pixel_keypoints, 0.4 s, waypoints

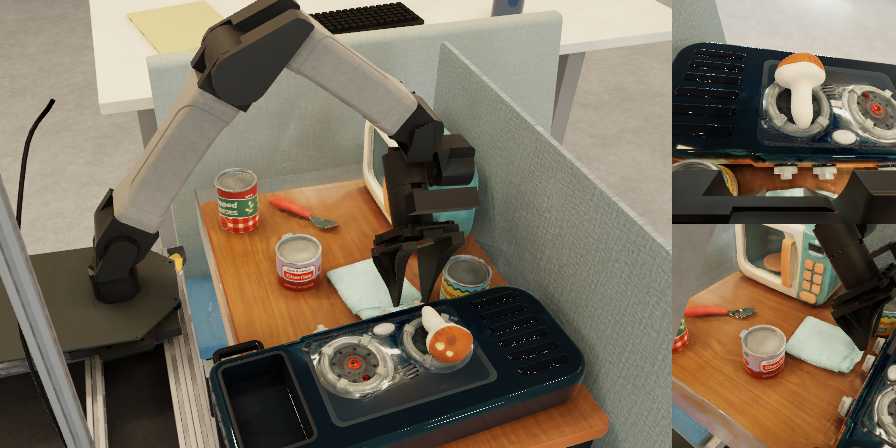R 103 101 946, 14 98 -14, -93 8 -36, 42. Camera 692, 1 -79 -62

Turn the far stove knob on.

R564494488598616486561625488
